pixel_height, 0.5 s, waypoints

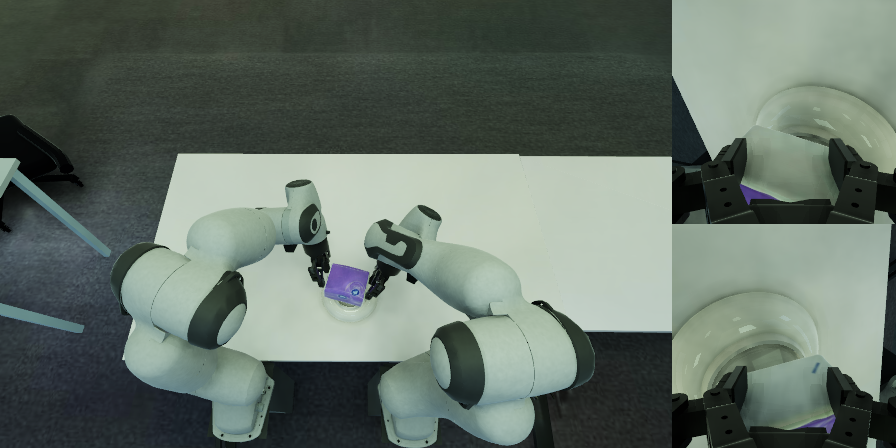R 101 1066 353, -40 86 -32, -23 -43 -87, 56. L -42 1064 391, 19 86 -47, 24 42 87, 56. Camera 1172, 0 88 48, 100 0 0

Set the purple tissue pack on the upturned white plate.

R373289108501503501501 L330277108499502499501
